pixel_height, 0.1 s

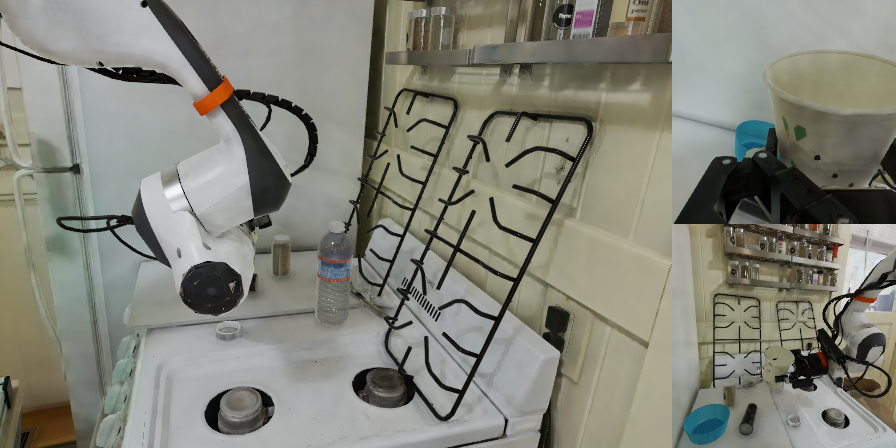R -175 267 791, -15 9 98, 92 -36 18, 73. Camera 460, 2 32 95, 100 -5 0

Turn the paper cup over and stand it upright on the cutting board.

R217226177494498510501
